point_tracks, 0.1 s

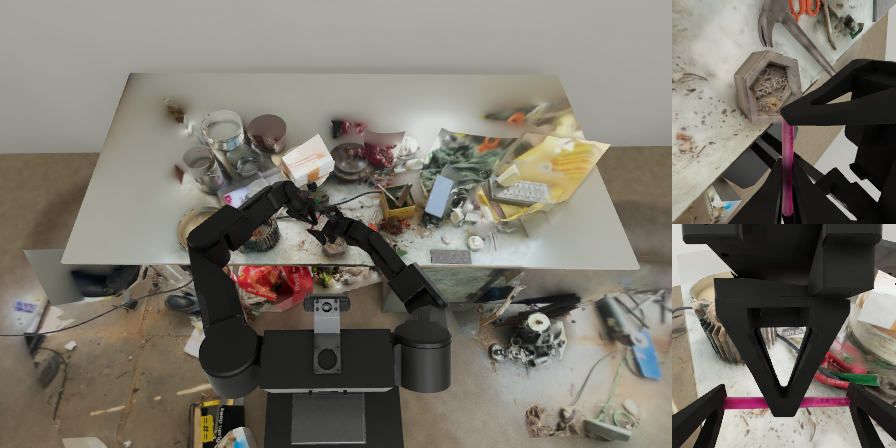R -70 -8 1286, -82 -24 51, 48 -78 41, 84. L -77 -7 1291, 56 63 53, 67 2 -74, 6. Camera 1293, 0 -47 -88
0: (344.7, 230.3, 1.224)
1: (308.8, 233.4, 1.265)
2: (323.6, 210.7, 1.307)
10: (293.2, 199.5, 1.227)
11: (316.6, 222.1, 1.282)
12: (312.0, 222.0, 1.301)

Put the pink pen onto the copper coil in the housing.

0: (344.7, 230.3, 1.224)
1: (309.9, 231.8, 1.267)
2: (322.7, 212.2, 1.304)
10: (293.0, 199.1, 1.228)
11: (316.0, 221.7, 1.283)
12: (312.4, 221.6, 1.298)
